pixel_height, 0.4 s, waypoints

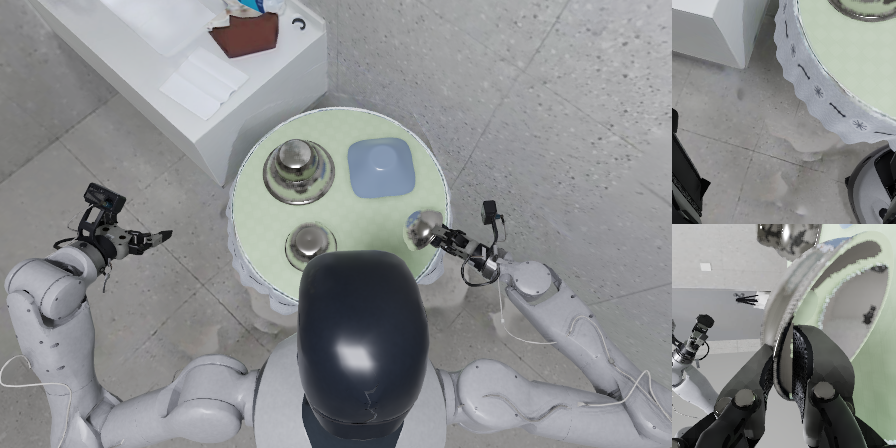R 226 1010 328, -78 21 58, 24 97 -3, 8. L -421 877 311, 32 61 72, 91 1 -41, 121. Camera 1142, -1 95 32, 100 1 0

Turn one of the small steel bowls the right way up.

R422228128527477464492
